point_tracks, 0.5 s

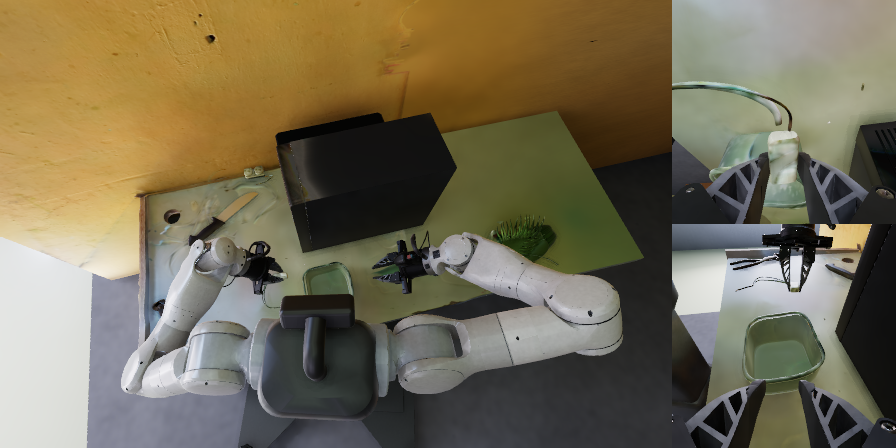R 119 142 1054, -81 27 53, -5 -92 39, 28. L -167 158 1129, 57 30 77, -5 -92 40, 19. Camera 1197, -2 -39 -92
0: (416.1, 264.7, 0.990)
1: (378.3, 281.7, 1.044)
2: (376.7, 265.4, 1.063)
10: (252.6, 267.1, 1.037)
11: (281.5, 269.2, 1.137)
12: (281.4, 281.5, 1.122)

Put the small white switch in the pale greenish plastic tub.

0: (416.1, 264.8, 0.990)
1: (378.3, 281.9, 1.044)
2: (376.7, 265.4, 1.063)
10: (270.9, 271.7, 1.025)
11: (299.0, 278.9, 1.117)
12: (298.2, 285.4, 1.110)
